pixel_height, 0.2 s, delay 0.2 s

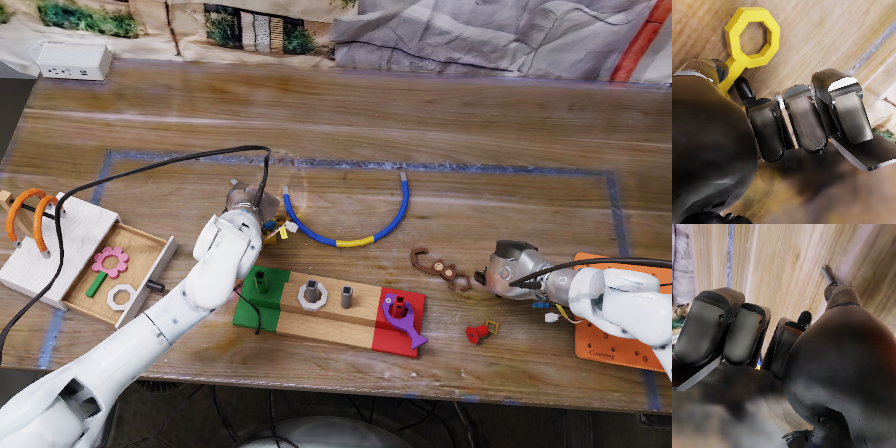R 305 1051 520, 23 87 44, 88 0 -47, 27, tips -1 -143 243, -1 -180 243, 9 -146 145, 33 -145 138, 48 -147 128. L -149 1090 623, -25 97 -1, 1 1 100, 10, tips -33 159 228, -33 177 228, -13 155 133, 7 158 128, 24 168 121. Camera 1105, 0 86 52, 100 0 0

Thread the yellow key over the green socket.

R508278054500500500502t500500500i500500500 L255229090503527499490t500500500m500500500
